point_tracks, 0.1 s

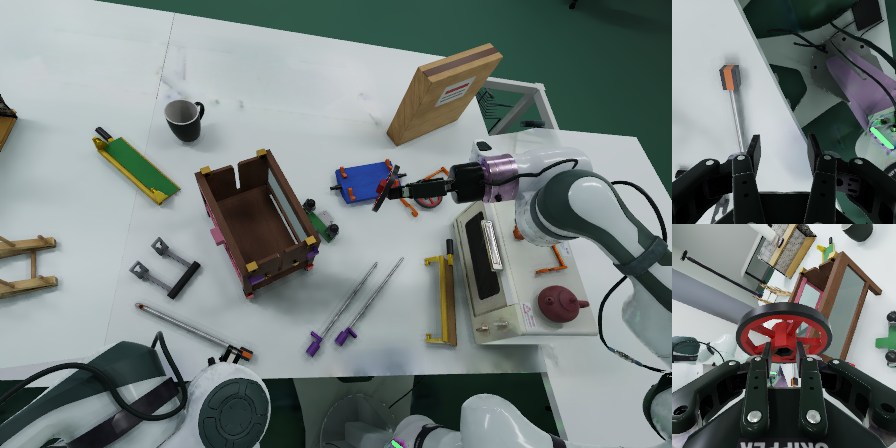R 112 -60 663, -99 13 10, 9 -12 99, 29. L -232 297 631, -39 32 87, -37 80 -46, 46. Camera 868, 19 -42 -89
0: (456.4, 184.4, 0.650)
1: (394.4, 193.8, 0.639)
2: (392.4, 192.9, 0.687)
10: (216.6, 391.4, 0.527)
11: (201.3, 402.9, 0.616)
12: (220.6, 366.6, 0.646)

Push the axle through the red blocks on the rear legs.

0: (456.4, 184.3, 0.650)
1: (393.8, 193.5, 0.653)
2: (393.0, 193.1, 0.672)
10: (232.7, 377.5, 0.566)
11: (216.1, 390.3, 0.655)
12: (233.6, 356.7, 0.685)
